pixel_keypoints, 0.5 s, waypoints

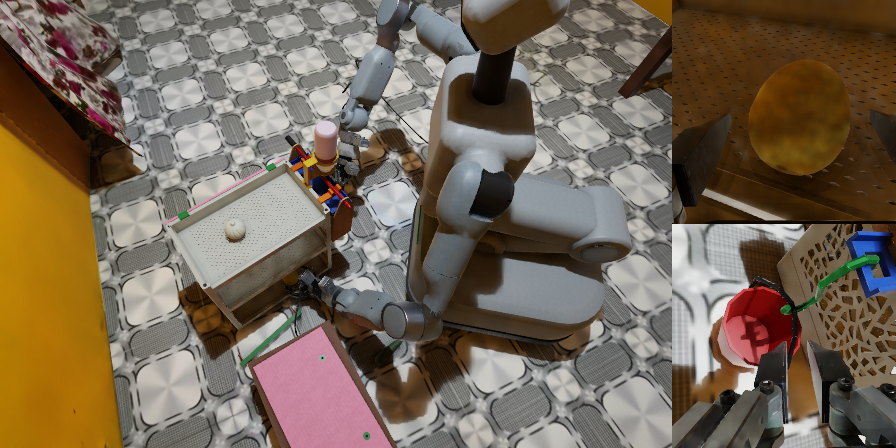R 1 -102 1429, -23 93 28, -81 -2 -58, 15. L -172 197 1427, -75 -21 63, 55 -72 42, 88. Camera 1366, 0 -50 -87

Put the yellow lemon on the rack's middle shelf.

R507414500505460502495459498 L477593500458571491451584510
